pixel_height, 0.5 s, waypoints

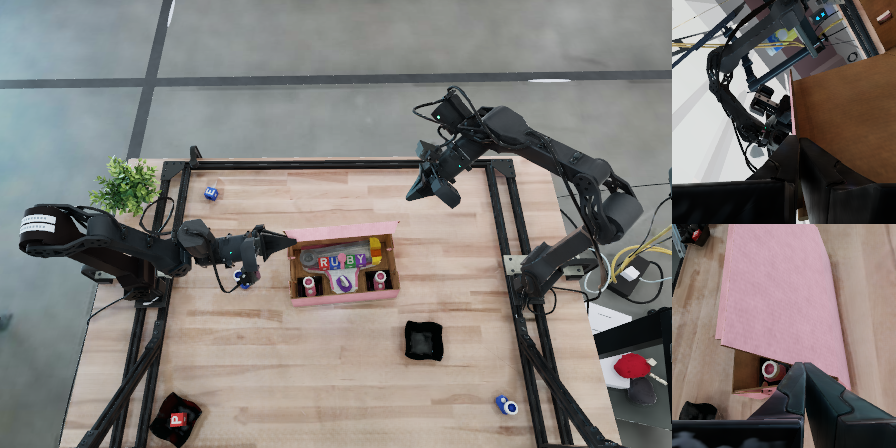R 164 814 455, -68 64 -35, -7 43 90, 0. L -99 831 356, 99 -4 12, -4 81 59, 2. Camera 1041, 0 90 43, 100 0 0

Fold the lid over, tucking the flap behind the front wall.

R412196227 L290242209505500500498
